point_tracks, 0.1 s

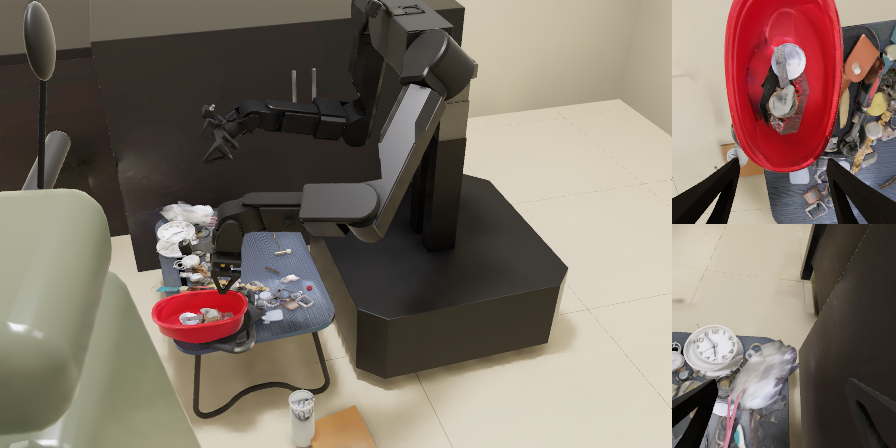R -371 -208 2081, -80 56 20, -28 -65 71, 99. L -264 131 1714, -19 83 53, -16 -55 82, 69. Base. Camera 1227, 0 -83 -56
0: (237.1, 124.8, 2.057)
1: (207.3, 162.5, 2.039)
2: (200.9, 137.9, 2.123)
10: (227.8, 238.0, 1.651)
11: (221.6, 268.9, 1.750)
12: (222.9, 292.5, 1.678)
base: (0.000, 0.000, 0.000)

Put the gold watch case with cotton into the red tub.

10: (228.3, 235.8, 1.651)
11: (222.0, 266.4, 1.751)
12: (223.0, 290.5, 1.677)
